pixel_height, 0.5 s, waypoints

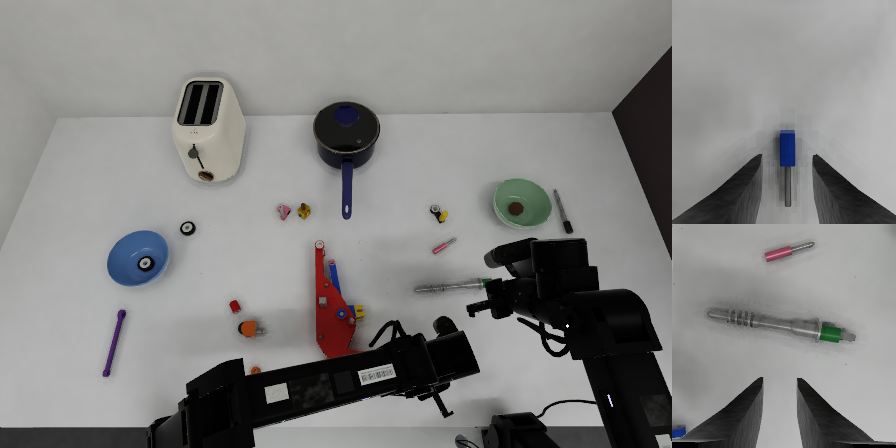R 271 645 189, -11 91 40, 97 0 24, 19. L 158 772 79, 27 95 12, 43 0 -90, 25. Camera 805, -1 90 44, 100 1 0

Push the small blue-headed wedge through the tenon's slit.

R496290161500500500499 L425364020500499502499
